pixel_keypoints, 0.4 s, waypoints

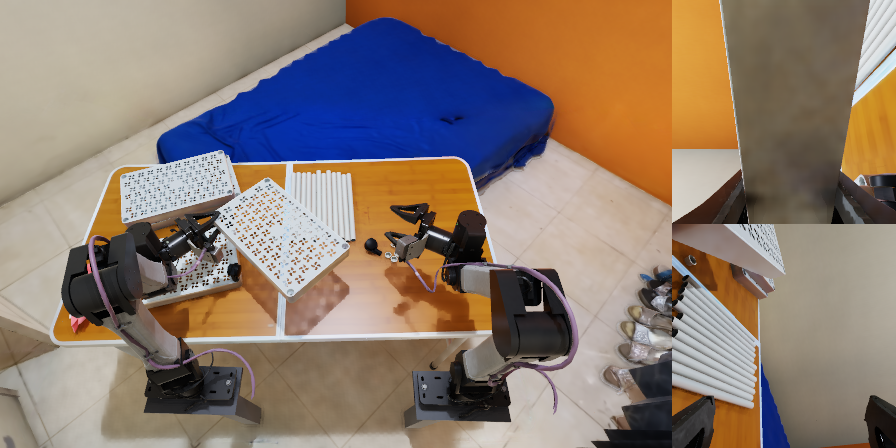R 137 -4 888, -86 -37 36, 8 -78 -62, 75. L -306 -11 948, 71 -55 43, 0 61 79, 35. Camera 947, -1 -53 -85

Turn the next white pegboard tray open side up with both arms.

R601517510550507500555475485 L354514480402486446399479474
